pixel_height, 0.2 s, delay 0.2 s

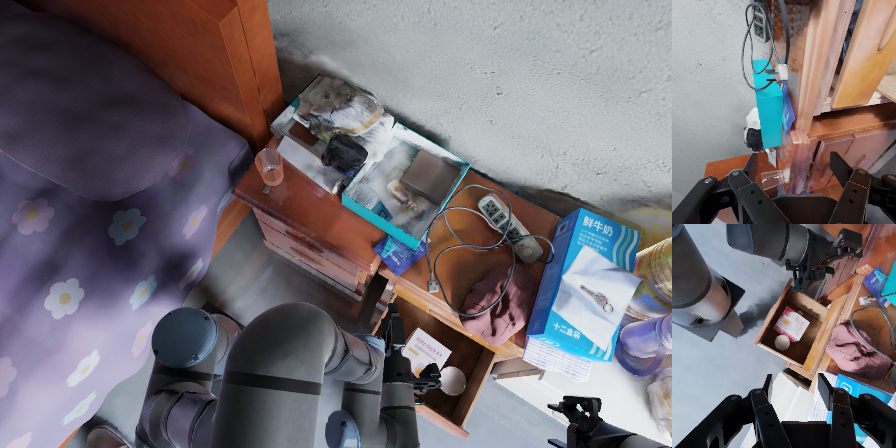R 401 889 -45, -23 94 25, 7 -24 97, 59. L 124 1031 188, -1 22 98, -10 97 -22, 88. Camera 1072, 0 93 37, 100 0 0

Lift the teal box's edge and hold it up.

R554424183500500500499 L379285072530509495500
